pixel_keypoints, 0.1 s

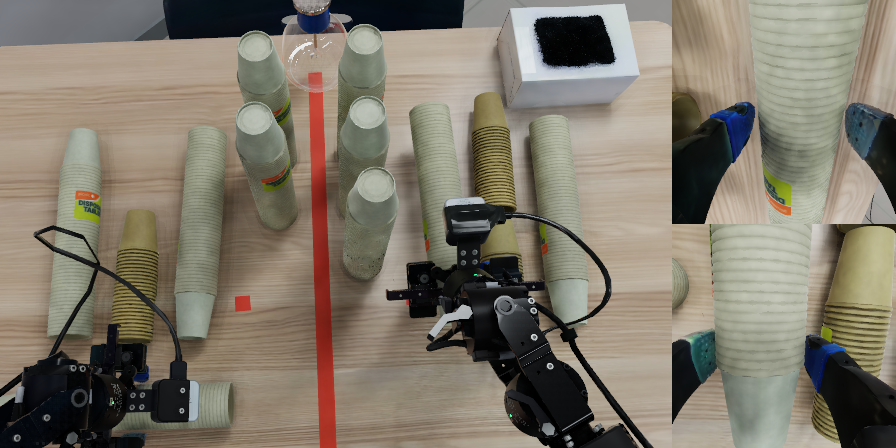R 136 59 772, -3 -13 99, 100 -6 2, 51. L -231 214 761, 9 30 95, 3 95 -30, 58. Camera 818, 0 -31 -95

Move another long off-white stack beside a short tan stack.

R661614485604582486654568487 L259767500301837496308708504
